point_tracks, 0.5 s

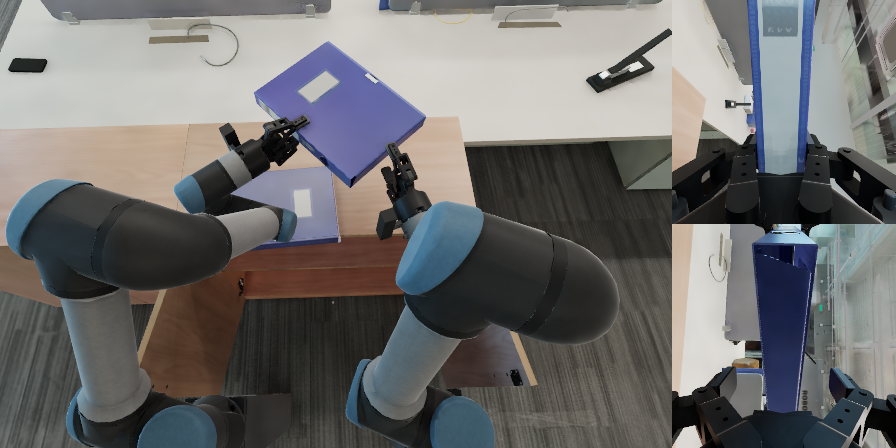R 113 -141 827, -34 -86 39, -1 -41 -91, 85. L -76 -214 858, 80 -56 22, -2 -39 -92, 34. Camera 1442, -1 -40 -92
0: (411.1, 205.3, 0.780)
1: (385.5, 171.6, 0.875)
2: (391.2, 144.0, 0.779)
10: (256.7, 156.2, 0.832)
11: (300.8, 120.7, 0.833)
12: (303.2, 135.7, 0.883)

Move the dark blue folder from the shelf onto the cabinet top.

0: (404.8, 199.9, 0.784)
1: (379.8, 167.1, 0.879)
2: (384.7, 139.0, 0.783)
10: (256.7, 156.1, 0.832)
11: (301.6, 125.6, 0.849)
12: (302.5, 131.2, 0.867)
